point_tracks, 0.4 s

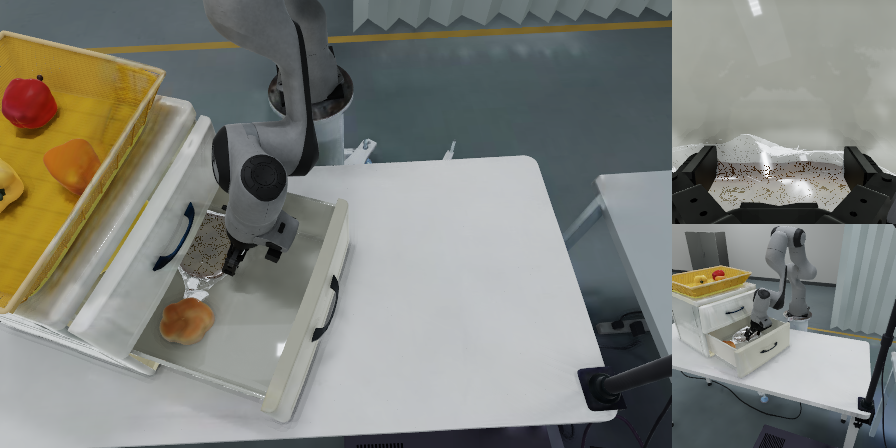R -207 55 934, -30 39 87, -30 83 -47, 85. Camera 862, -3 -50 -87
0: (246.8, 228.7, 0.829)
1: (249.5, 229.4, 0.958)
2: (229.8, 271.2, 0.909)

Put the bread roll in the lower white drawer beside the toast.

0: (245.5, 234.4, 0.827)
1: (246.8, 233.3, 0.956)
2: (227.0, 275.6, 0.907)
